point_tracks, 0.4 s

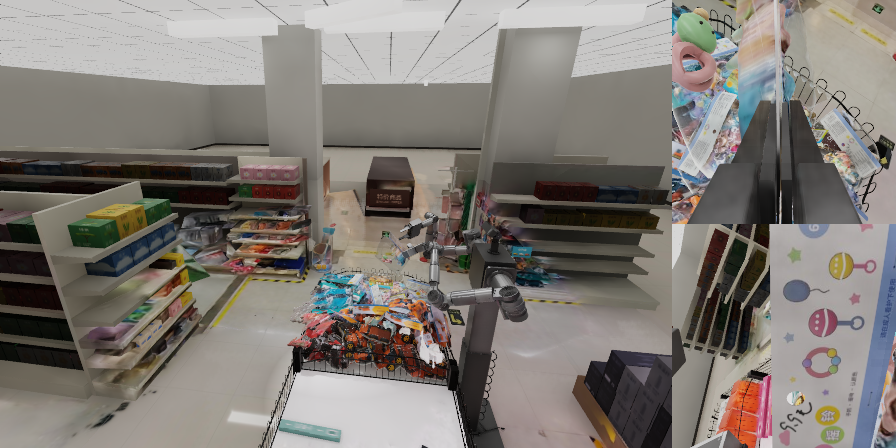R 468 78 2383, -89 38 -26, 4 64 77, 80. L 493 197 2291, -23 22 95, 88 -37 30, 1. Camera 1596, 0 -94 -34
0: (415.0, 228.5, 2.414)
1: (402.0, 230.5, 2.344)
2: (400.5, 239.1, 2.421)
10: (415.3, 250.0, 2.177)
11: (408.7, 251.9, 2.294)
12: (406.2, 253.1, 2.288)

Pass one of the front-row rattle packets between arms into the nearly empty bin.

0: (415.2, 228.0, 2.412)
1: (402.2, 230.0, 2.342)
2: (400.7, 238.5, 2.419)
10: (415.3, 250.1, 2.177)
11: (408.6, 252.0, 2.294)
12: (406.2, 253.1, 2.288)
